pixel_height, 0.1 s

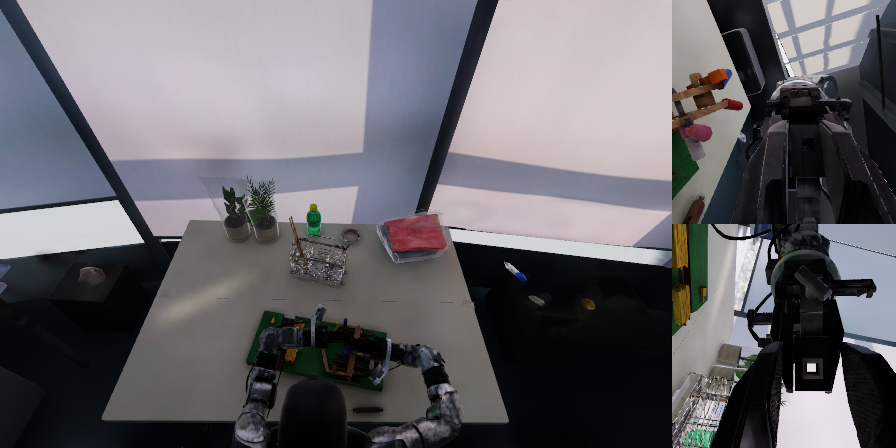R 69 882 374, -98 -5 17, 1 -97 -25, 31. L 64 875 393, 100 0 6, 2 -96 -28, 18. Camera 1073, 2 73 69, 100 -3 0

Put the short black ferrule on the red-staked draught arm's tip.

R351343191500499500495 L349335197500500500482
